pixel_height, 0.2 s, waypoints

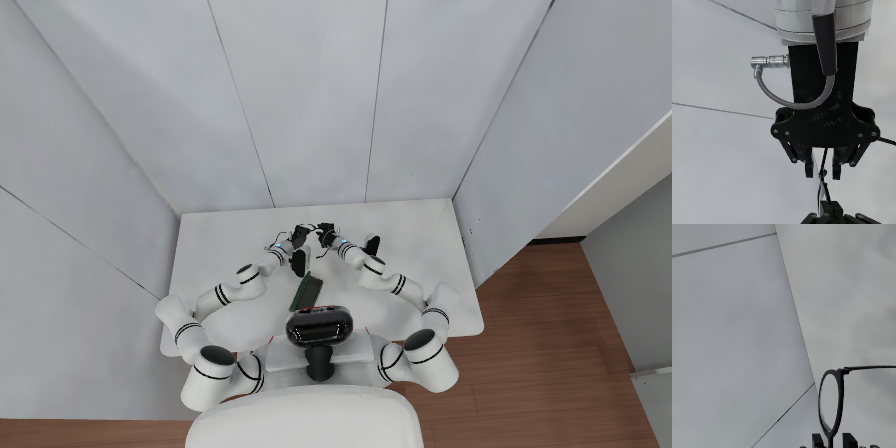R -65 1114 587, -48 54 69, -21 69 -69, 21. L -113 1099 576, 39 54 74, -12 83 -55, 1. Camera 1363, -1 88 48, 100 1 0

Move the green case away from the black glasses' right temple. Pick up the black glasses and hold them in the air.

R319229243500500500501 L307231263500501501499
